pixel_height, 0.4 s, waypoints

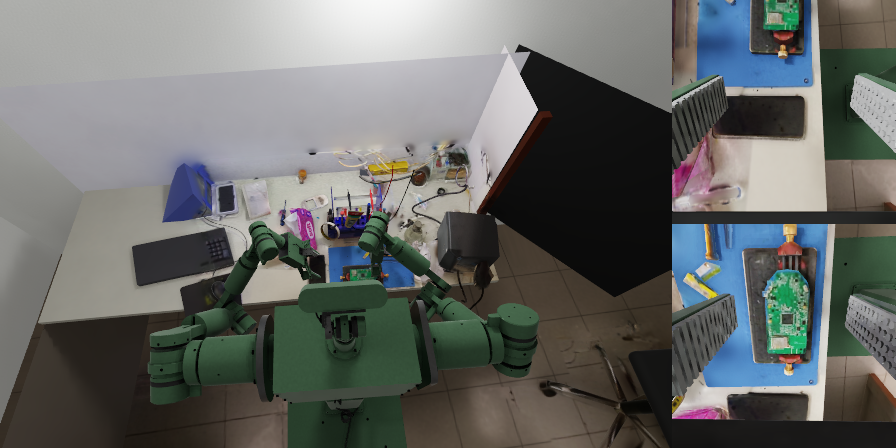R 120 1266 549, 1 100 -1, 4 -1 -100, 74. L -93 1226 531, 47 88 3, 7 0 -100, 83. Camera 1395, -2 86 50, 100 2 0

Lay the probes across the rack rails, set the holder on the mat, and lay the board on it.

R384260169501500500511 L318266169500500500502
